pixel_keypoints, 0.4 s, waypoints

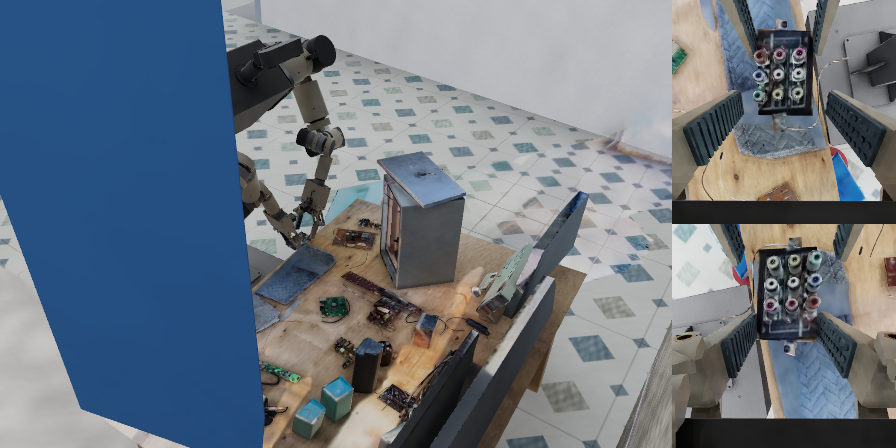R -148 60 2003, 24 53 82, 72 46 -51, 49. L -108 30 2030, -28 91 31, -71 -41 57, 67. Camera 1304, 0 -83 -56

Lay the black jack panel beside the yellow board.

R446499500451520498462532502 L477467501461509499475522503
